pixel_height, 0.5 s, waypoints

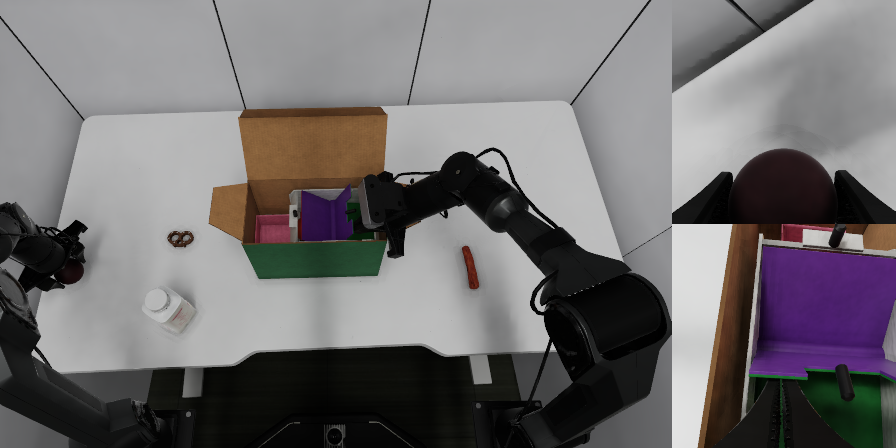R 43 708 325, -65 76 1, -8 -8 99, 0. L -515 827 286, -9 100 2, 49 2 87, 50. Camera 880, 0 91 42, 100 0 0

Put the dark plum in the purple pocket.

R358224171502502501500 L063267072501500499494
